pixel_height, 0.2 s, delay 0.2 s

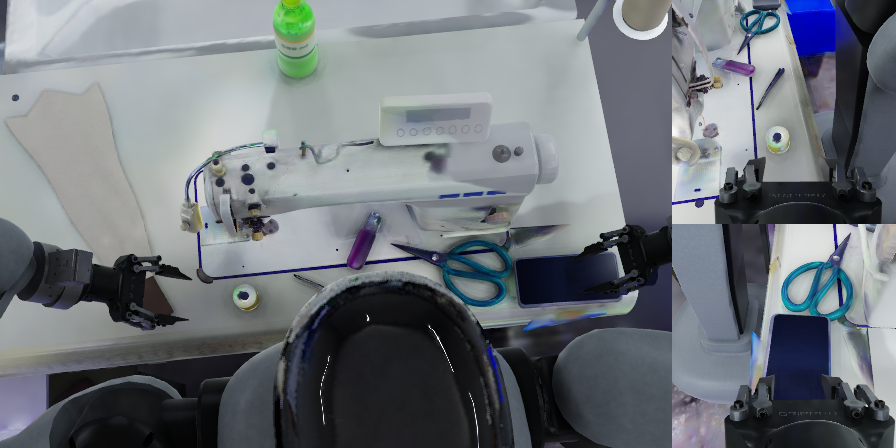R 385 1214 234, -56 82 -12, -16 3 99, 49. L -221 1148 185, 66 75 -2, -4 0 -100, 58. Camera 1259, 0 97 25, 100 0 0

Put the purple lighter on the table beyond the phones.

R567275047500511498499 L185299112500500500501
